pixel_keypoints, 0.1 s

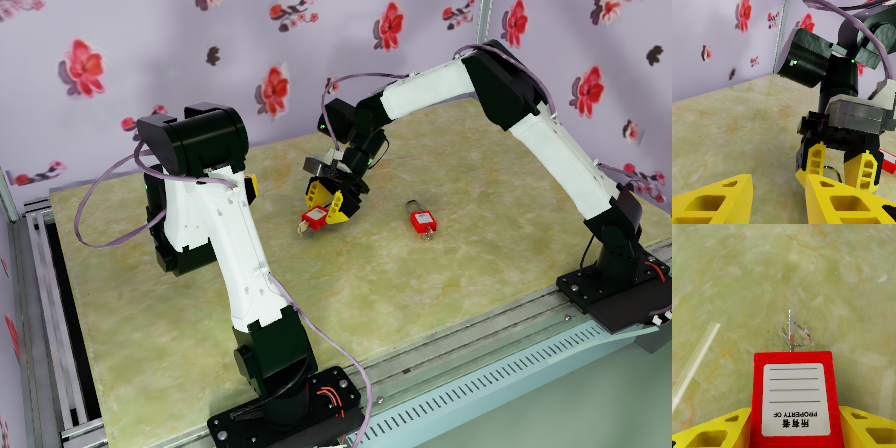R -26 -20 1154, -53 84 -11, -74 -39 55, 38. L -159 -78 1071, 63 -48 62, 76 20 -62, 26. Camera 693, 0 -81 -58

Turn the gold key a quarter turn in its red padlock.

R517424516489505524482499506 L358481500420437498400431501
